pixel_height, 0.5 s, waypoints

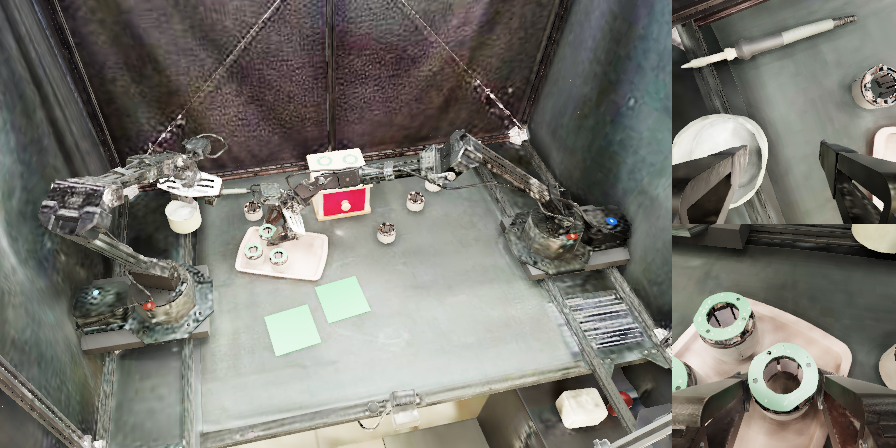R -174 1008 847, -69 68 -24, -32 0 95, 45. L -338 940 902, 7 93 37, 98 0 -18, 53. Camera 1040, 0 75 66, 100 0 0

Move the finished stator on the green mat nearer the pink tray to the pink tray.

R268236031500500500508
